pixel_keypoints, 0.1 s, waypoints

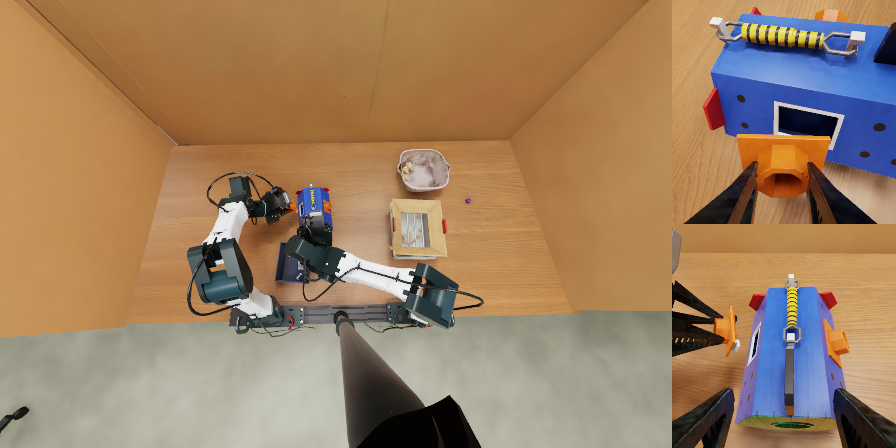R -76 -1 781, -15 -62 77, 99 -11 10, 63. L -177 -63 858, 67 -10 73, 36 91 -21, 28. Camera 896, 0 -35 -94

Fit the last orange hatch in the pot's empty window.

R481536507465501506492497505 L424477499454479503452472496
